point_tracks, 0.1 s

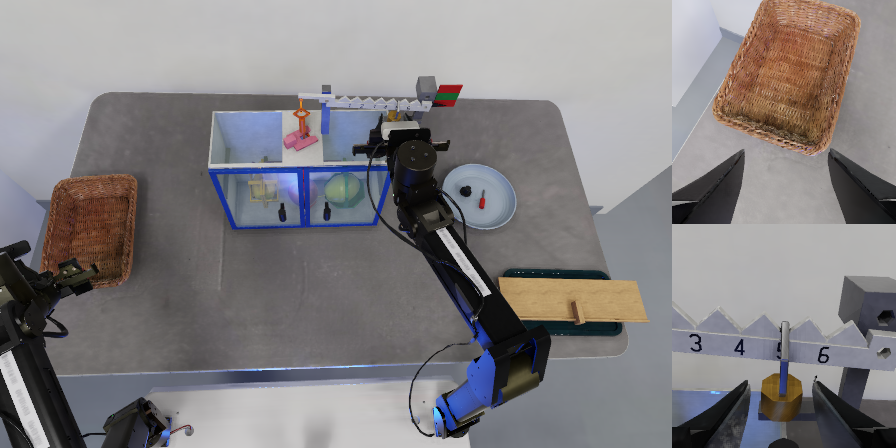R 111 -199 818, -7 -83 56, 100 -4 6, 40. L -496 96 758, -32 -19 93, 89 -39 23, 53. Camera 1002, 5 -42 -91
0: (403.4, 167.1, 0.751)
1: (378.2, 120.5, 0.817)
2: (409.2, 119.6, 0.820)
10: (34.2, 301.9, 0.647)
11: (78.2, 269.2, 0.767)
12: (35.5, 286.5, 0.750)

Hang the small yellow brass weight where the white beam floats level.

0: (403.3, 167.1, 0.751)
1: (388.5, 120.2, 0.818)
2: (398.9, 119.9, 0.819)
10: (34.5, 302.0, 0.647)
11: (78.1, 269.3, 0.767)
12: (35.6, 286.5, 0.750)
